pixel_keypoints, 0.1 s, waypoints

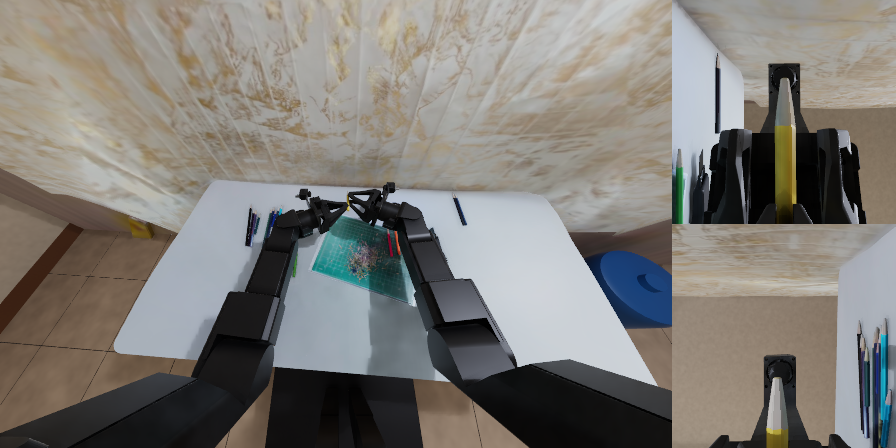R 46 -73 587, -90 -37 22, 0 51 86, 35. L 23 -51 573, 91 -36 22, 0 -51 -86, 6. Base. Camera 594, 0 -50 -87

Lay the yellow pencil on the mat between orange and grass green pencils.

R553485499514452493513472506 L469496499508471507508477494 B500500499
